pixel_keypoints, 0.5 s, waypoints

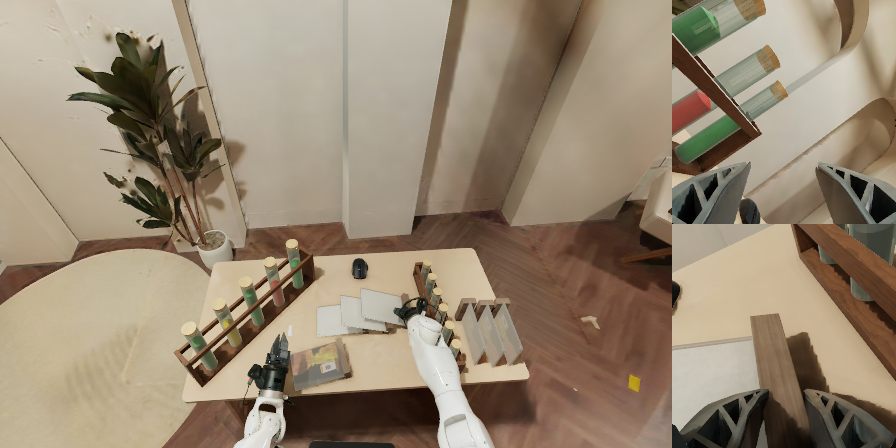R 276 326 1354, -1 -8 100, 93 36 4, 28. L -173 368 1137, 11 -84 53, 51 -40 -76, 39. Camera 1243, -2 -71 -71

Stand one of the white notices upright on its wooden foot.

R578643500568625501573628500 L439729500449668503444672497
